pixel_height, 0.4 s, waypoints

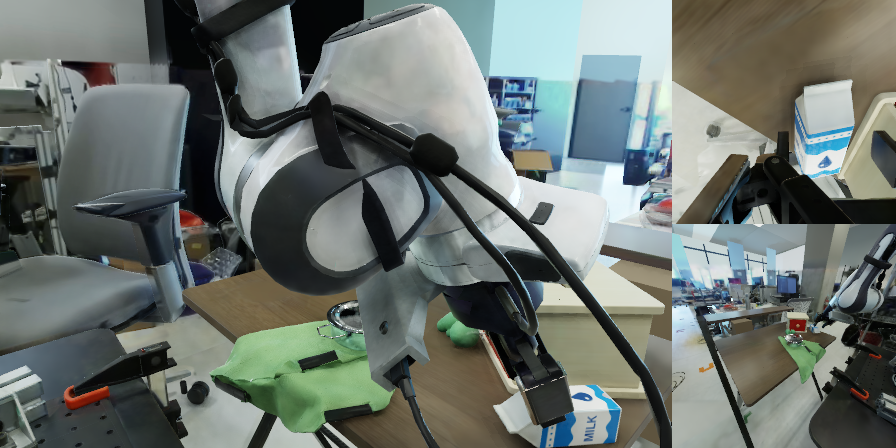R 181 249 353, 45 87 22, -7 -21 98, 62. Camera 309, 0 26 97, 100 0 0

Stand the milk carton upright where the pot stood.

R544405034500500499500
